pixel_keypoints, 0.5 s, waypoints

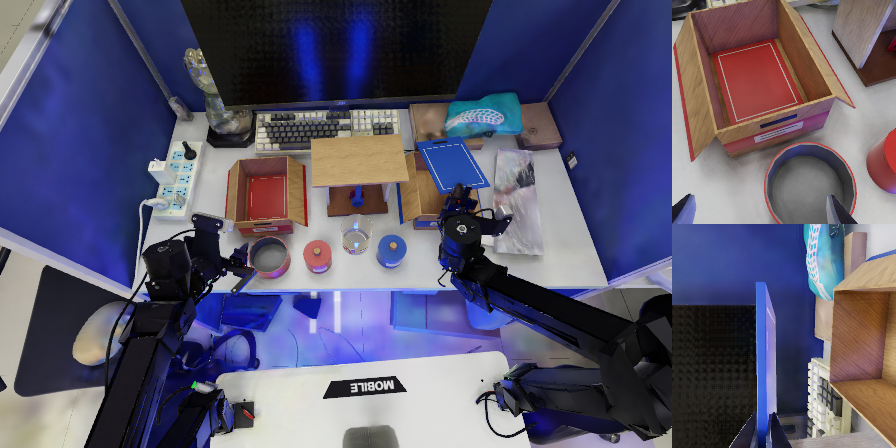R 267 -77 737, 25 -79 56, 3 59 81, 4. L -221 39 706, 23 -44 87, 96 24 -13, 62. Camera 833, -2 -44 -90

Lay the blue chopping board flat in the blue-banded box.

R606497506619446530618456519 L362576500412535500379521499
